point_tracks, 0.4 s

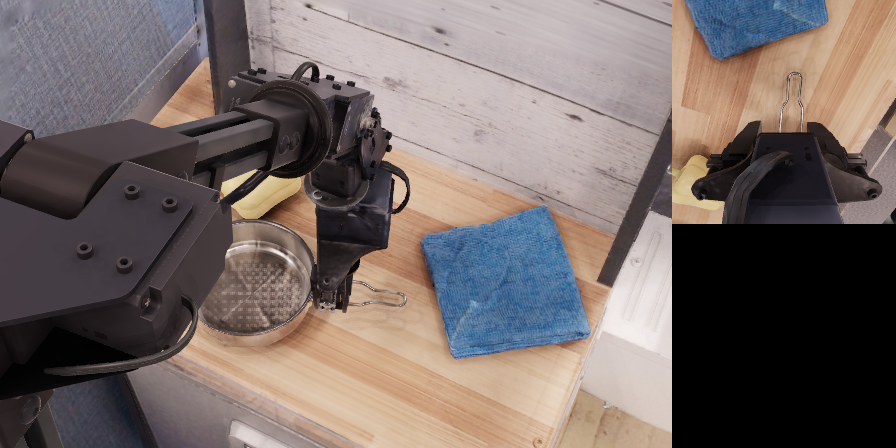R 0 30 639, 0 58 81, -13 81 -58, 39. Camera 586, 0 -58 -82
0: (336.3, 157.5, 0.541)
1: (341.4, 233.1, 0.656)
2: (330.7, 303.6, 0.622)

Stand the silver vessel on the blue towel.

0: (340.7, 167.1, 0.541)
1: (345.6, 240.7, 0.656)
2: (333.7, 310.4, 0.623)
